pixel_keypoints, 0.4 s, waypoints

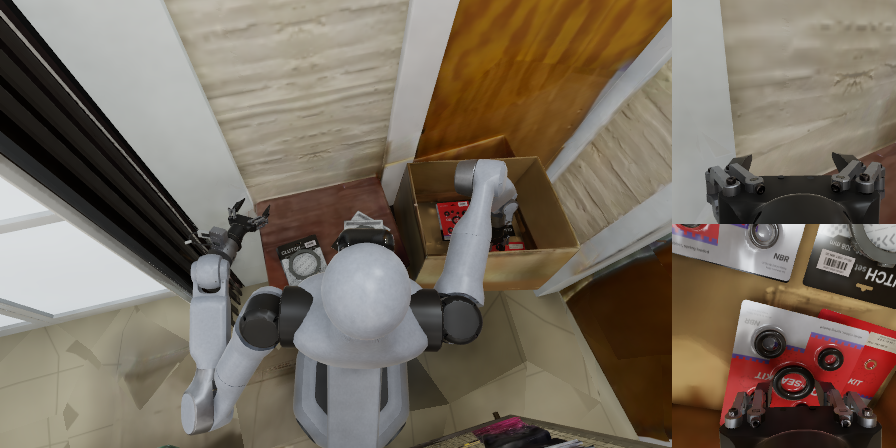R 611 123 1378, 24 70 67, 94 -35 2, 48. L -260 -71 1175, 29 -69 67, 96 24 -17, 90. Camera 1165, -2 -45 -89

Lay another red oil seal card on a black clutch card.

R655497517655528518658522521
